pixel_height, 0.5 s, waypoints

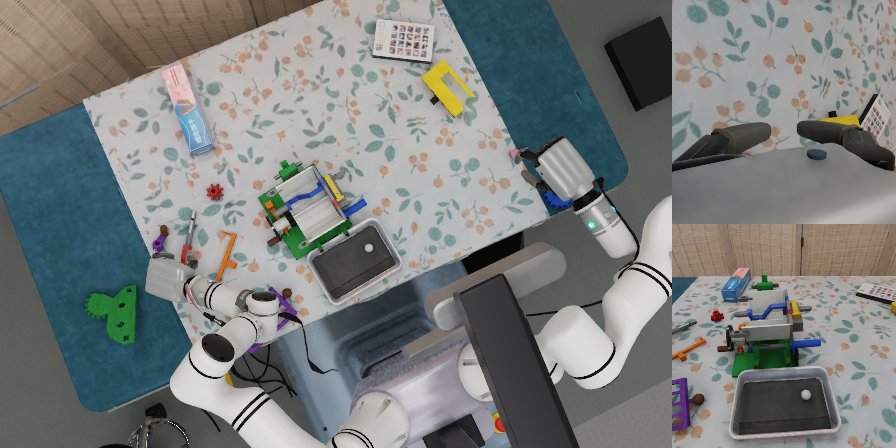R 383 1183 247, -56 81 17, -50 -50 71, 20, tips -11 75 129, -9 120 136, -17 87 82, -34 86 77, -53 91 74. L -347 1315 67, 5 90 43, -99 0 13, 29, tips -5 68 134, -4 121 141, 7 85 85, 25 87 81, 44 93 78. Camera 1385, 0 99 11, 100 0 0

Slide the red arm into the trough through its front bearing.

R521167202500500500507t500500500i500500500m500500500 L182255052499500500498t500500500i500500500m500500500l500500500
